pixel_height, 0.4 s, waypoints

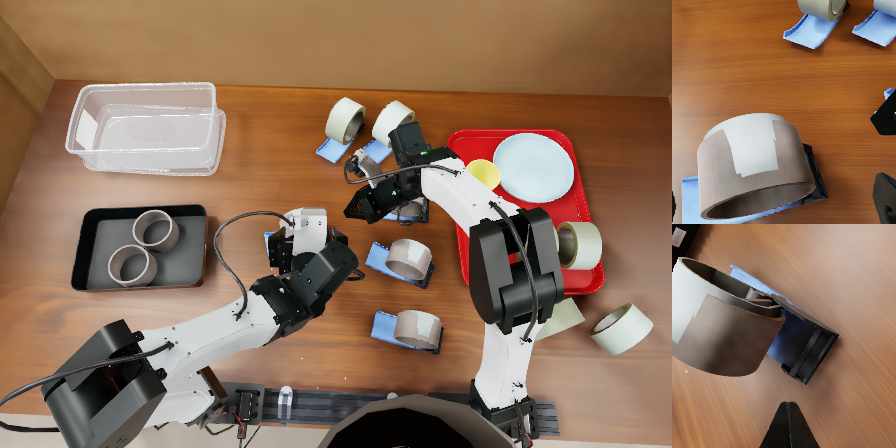R 25 808 369, -71 70 -5, 54 58 61, 0. L -54 766 306, -4 53 85, 100 5 2, 92. Camera 908, 0 92 39, 100 0 0

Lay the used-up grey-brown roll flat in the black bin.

R343219086492500502501 L301231133513481496501
